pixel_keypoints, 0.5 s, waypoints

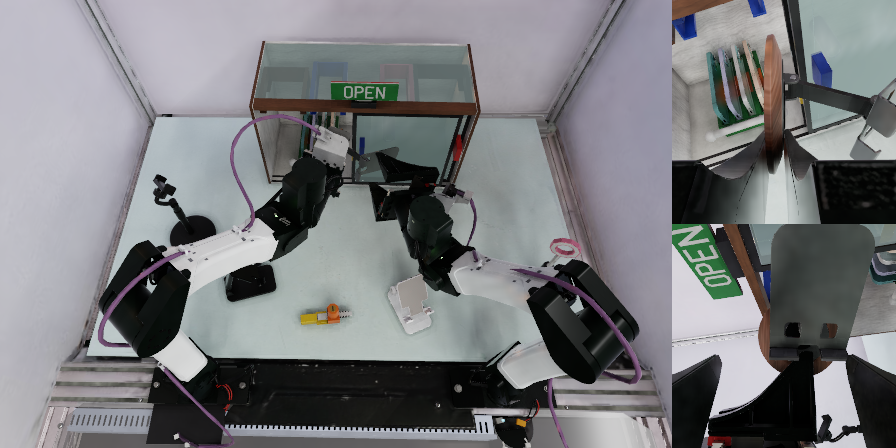R 87 -105 889, -20 -81 55, -10 57 81, 86. L -9 -133 918, 29 -74 61, 94 34 -4, 10. Camera 955, -2 -51 -86

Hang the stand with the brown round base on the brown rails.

R589511493578413501567463494 L450473489467407488460399475
